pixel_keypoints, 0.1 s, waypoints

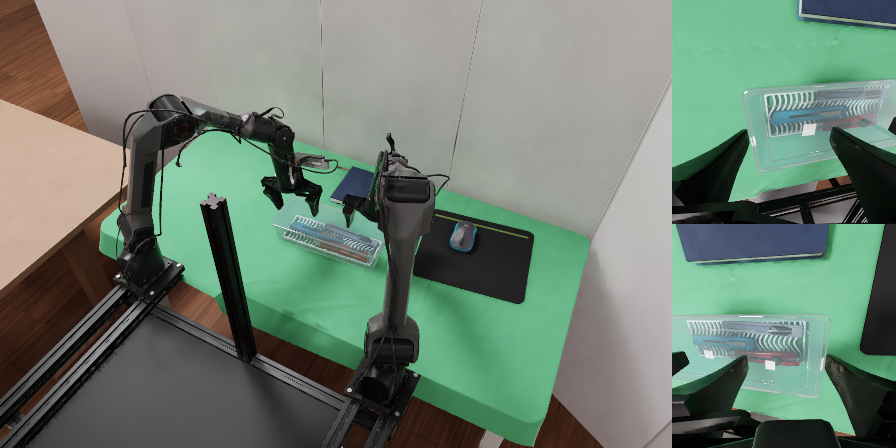R 83 18 1334, -16 63 76, 89 42 -16, 98. L -99 -43 1390, 16 74 66, 89 17 -41, 98. Camera 1054, 0 -69 -72

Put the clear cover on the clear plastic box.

R546464498513499499559529497 L450420503481483503438469503
